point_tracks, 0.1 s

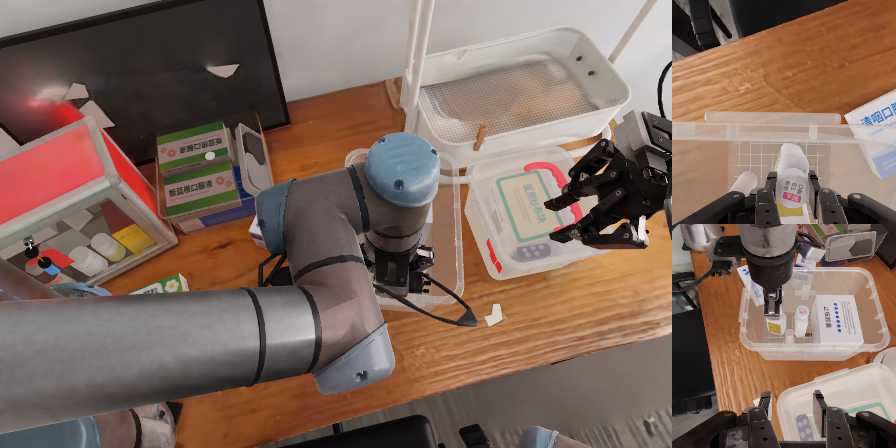R 294 -6 523, -37 39 84, 10 -89 45, 41. L 85 82 677, 5 45 89, -99 -6 9, 30. Camera 747, -5 -45 -89
0: (655.7, 174.8, 0.421)
1: (563.5, 240.6, 0.509)
2: (556.3, 199.5, 0.536)
10: (390.7, 243.5, 0.570)
11: (371.2, 271.2, 0.679)
12: (400.8, 273.3, 0.675)

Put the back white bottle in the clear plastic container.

0: (655.8, 174.7, 0.421)
1: (563.6, 240.8, 0.509)
2: (556.3, 199.3, 0.536)
10: (390.8, 243.4, 0.570)
11: (378.0, 271.6, 0.678)
12: (394.0, 272.7, 0.675)
